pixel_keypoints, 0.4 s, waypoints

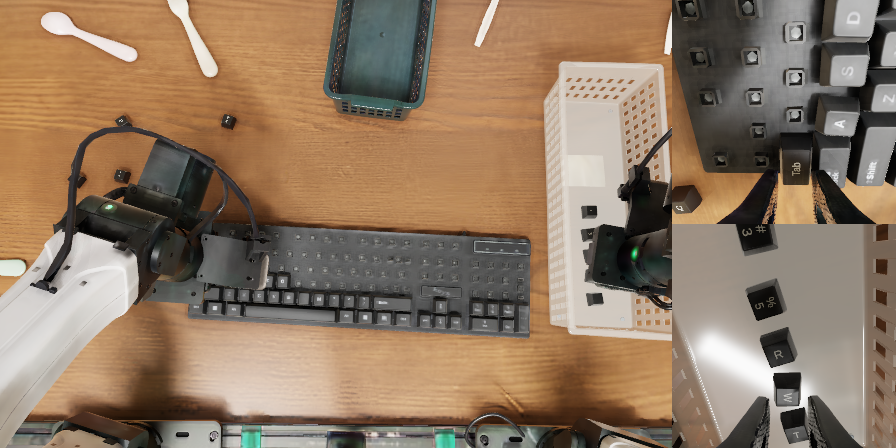R 335 52 671, 4 14 99, 98 19 -7, 20. L -175 47 685, -1 14 99, -8 99 -14, 19. Camera 719, -2 -21 -98

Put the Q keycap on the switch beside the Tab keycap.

R822552500755559500783567500 L328542468359566477362524473
